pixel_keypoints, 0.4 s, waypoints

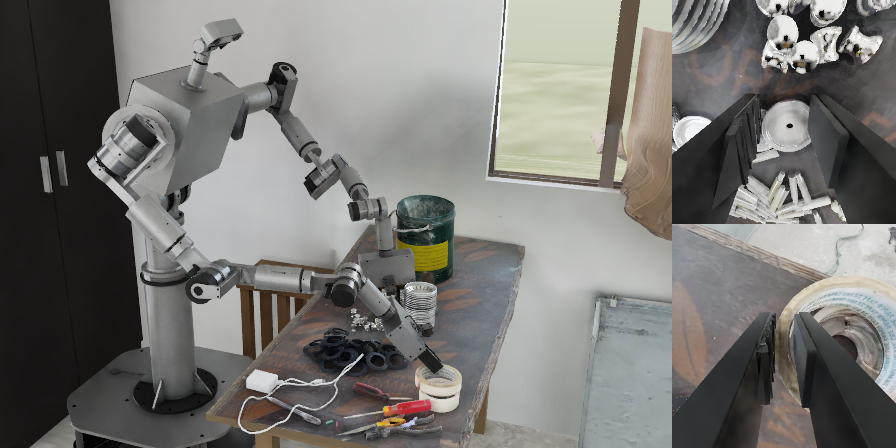R 220 313 1686, 64 70 31, 9 33 -94, 13. L 145 231 2023, 9 93 35, -99 12 -6, 34. Camera 928, 0 -94 -34

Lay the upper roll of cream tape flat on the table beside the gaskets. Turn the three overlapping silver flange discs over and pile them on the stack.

R563647502595696498597702505 L549567500541630500566625500
